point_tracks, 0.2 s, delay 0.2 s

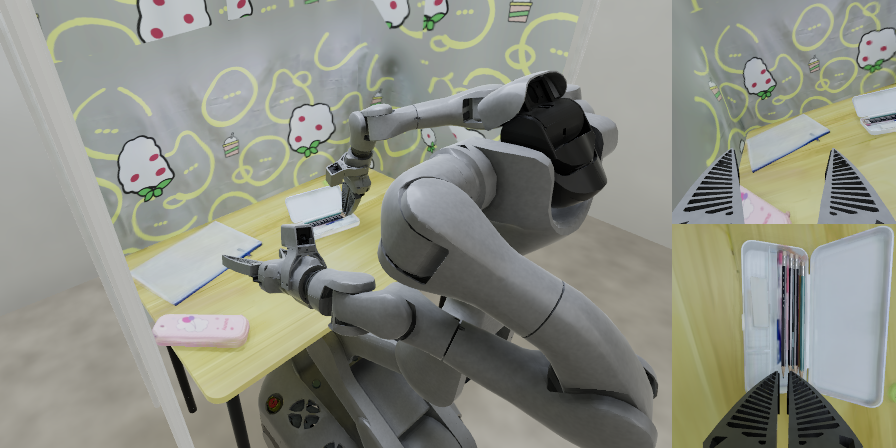R 37 -43 1351, -13 67 73, -47 -69 55, 11. L -174 70 891, -59 -13 79, 81 -7 59, 120. Camera 765, 0 -83 -56
0: (353.2, 183.2, 1.264)
1: (349.6, 213.9, 1.343)
2: (345.0, 207.6, 1.360)
10: (282.0, 269.0, 0.796)
11: (283.2, 253.1, 0.933)
12: (223.0, 260.5, 0.850)

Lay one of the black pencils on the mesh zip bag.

0: (353.2, 185.9, 1.270)
1: (349.7, 216.4, 1.349)
2: (345.1, 210.0, 1.366)
10: (282.0, 269.0, 0.796)
11: (283.2, 253.1, 0.932)
12: (223.1, 260.5, 0.851)
